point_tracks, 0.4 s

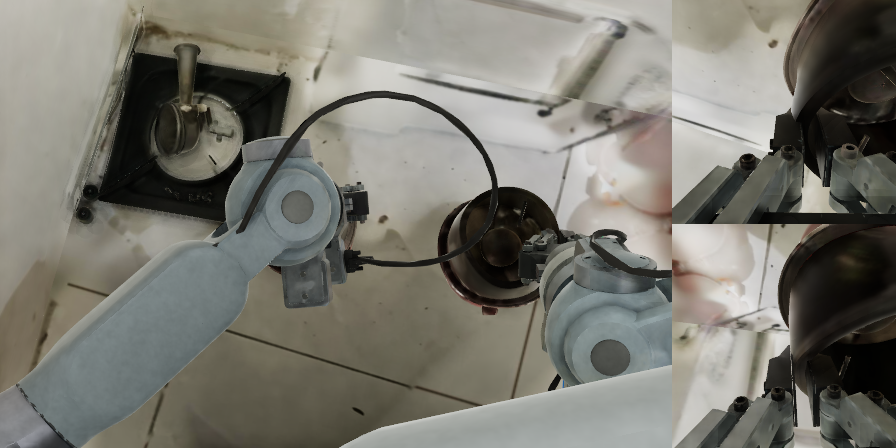R 223 11 1000, 7 -25 97, -100 0 7, 8. L 5 -21 1104, 17 -3 98, -98 9 17, 8. Camera 1209, 0 -25 -97
0: (573.2, 268.5, 0.884)
1: (567.1, 234.4, 0.999)
2: (539.6, 234.4, 1.000)
10: (320.5, 206.5, 0.986)
11: (328.3, 206.3, 1.107)
12: (352.5, 204.0, 1.102)

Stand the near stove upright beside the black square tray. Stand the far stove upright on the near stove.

0: (573.4, 268.7, 0.884)
1: (563.4, 234.6, 0.999)
2: (543.6, 234.5, 1.000)
10: (340.4, 159.9, 1.004)
11: (349.6, 162.7, 1.124)
12: (366.8, 163.1, 1.120)
